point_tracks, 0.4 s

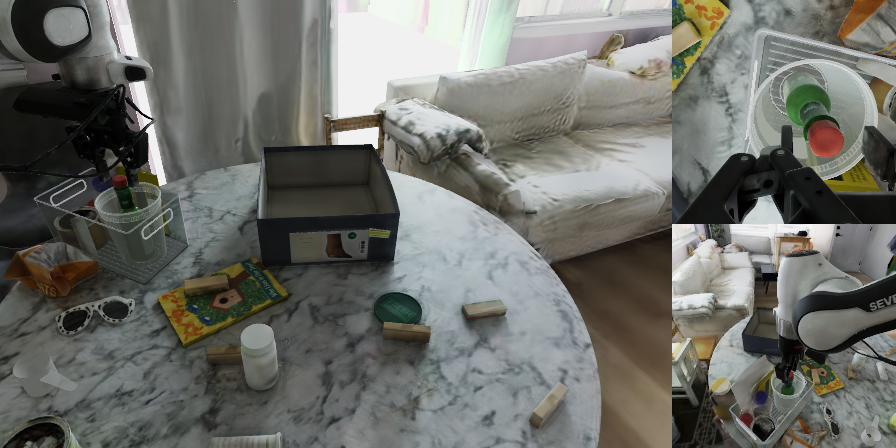R -389 -81 779, -5 83 56, -97 -17 17, 55. Camera 576, 2 -81 -58
0: (101.8, 113.9, 0.712)
1: (137.5, 182.1, 0.772)
2: (100.2, 175.7, 0.785)

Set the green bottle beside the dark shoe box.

0: (103.3, 125.4, 0.720)
1: (140.7, 191.1, 0.782)
2: (104.2, 185.4, 0.796)
